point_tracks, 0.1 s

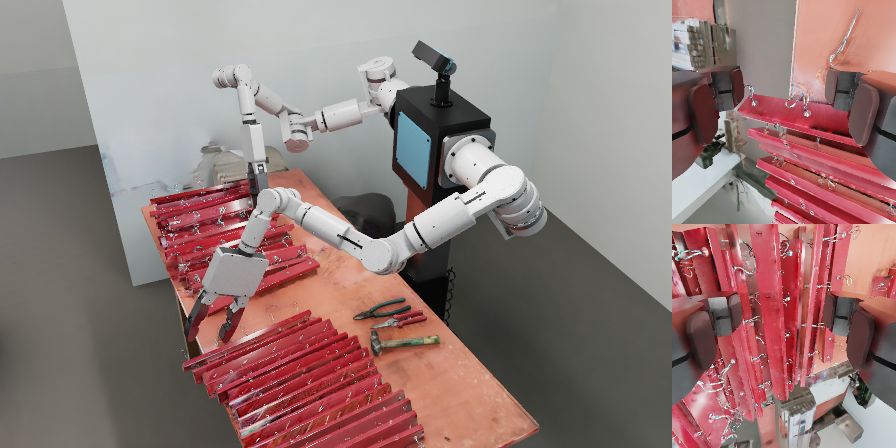R -257 -60 2075, 12 98 17, 33 12 -93, 100. L -371 322 1733, -44 86 27, 76 19 62, 101. Camera 1298, 0 -83 -56
0: (256.3, 171.8, 2.054)
1: (257.5, 204.8, 2.131)
2: (265.0, 208.2, 2.019)
10: (222.9, 301.7, 1.700)
11: (225.2, 337.5, 1.771)
12: (187.7, 334.5, 1.696)

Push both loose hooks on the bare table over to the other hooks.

0: (257.2, 172.1, 2.053)
1: (258.3, 205.1, 2.130)
2: (266.2, 208.5, 2.017)
10: (223.5, 303.1, 1.696)
11: (226.0, 338.9, 1.767)
12: (188.4, 336.2, 1.692)
